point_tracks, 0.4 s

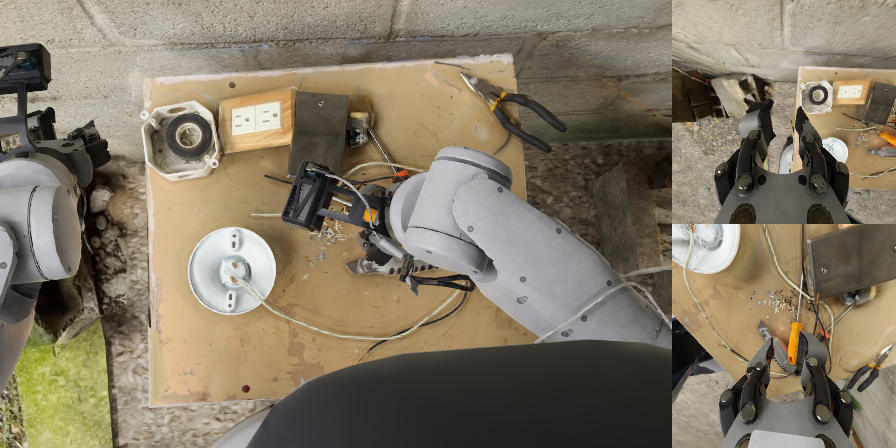R 41 -1 998, -29 4 96, 33 -93 14, 32. L -279 -96 906, -7 -44 90, 99 -13 2, 28. Camera 1065, 0 -16 -99
0: (409.6, 217.6, 0.883)
1: (363.9, 243.7, 0.994)
2: (378.2, 202.4, 1.002)
10: (46.7, 177.5, 0.798)
11: (95.4, 130.9, 0.906)
12: (50.7, 136.4, 0.906)

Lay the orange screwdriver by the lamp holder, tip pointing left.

0: (405.3, 217.3, 0.889)
1: (362.1, 244.7, 1.000)
2: (375.5, 203.6, 1.008)
10: (46.3, 177.4, 0.798)
11: (94.8, 130.7, 0.906)
12: (50.6, 136.2, 0.905)
